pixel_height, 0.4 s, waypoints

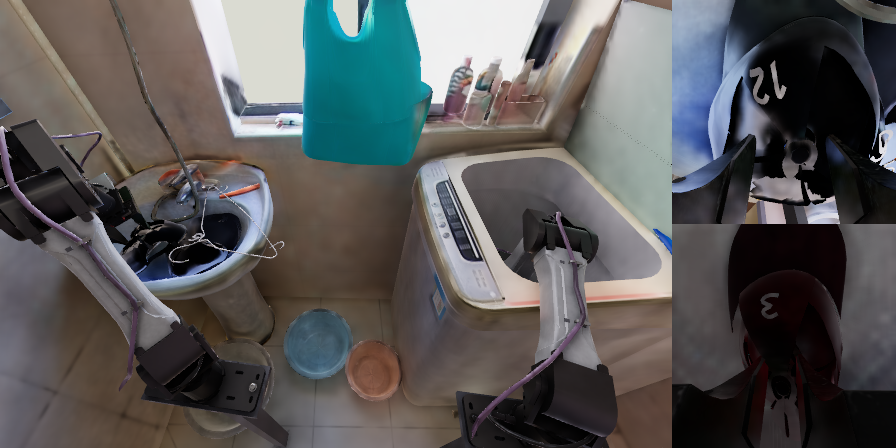R 450 894 454, 15 91 39, 98 -7 -21, 23. L -531 522 478, 4 95 32, 82 -21 53, 57. Camera 1034, -3 73 69, 100 3 0

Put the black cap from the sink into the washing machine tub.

R479305141500500500477 L136233513501500500496
